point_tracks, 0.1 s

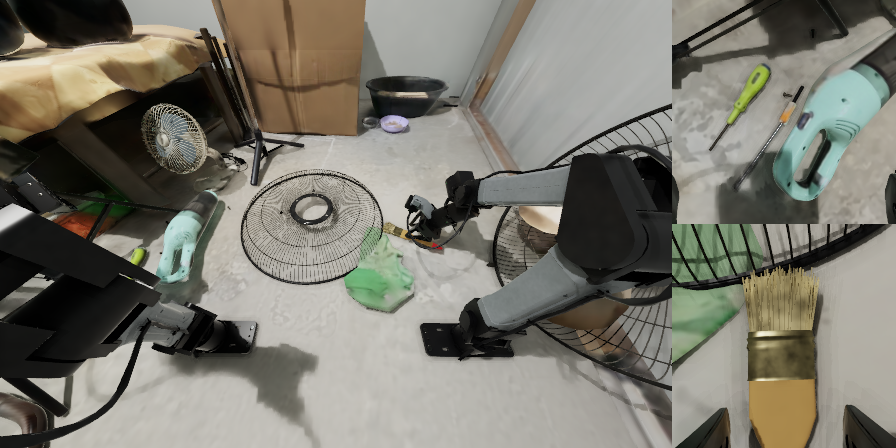R 252 18 631, -50 34 80, 47 -67 58, 54. L -530 -1 329, -33 15 93, 68 -64 35, 98. Camera 548, -1 -62 -78
0: (445.7, 216.3, 0.535)
1: (408.4, 237.3, 0.610)
2: (413.7, 222.2, 0.652)
10: (-88.7, 208.0, 0.217)
11: (72.3, 203.3, 0.349)
12: (-12.3, 246.8, 0.308)

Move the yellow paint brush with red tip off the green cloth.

0: (445.8, 216.3, 0.534)
1: (408.4, 237.4, 0.608)
2: (413.6, 222.6, 0.651)
10: (-88.8, 207.9, 0.217)
11: (72.3, 203.3, 0.349)
12: (-12.4, 246.7, 0.308)
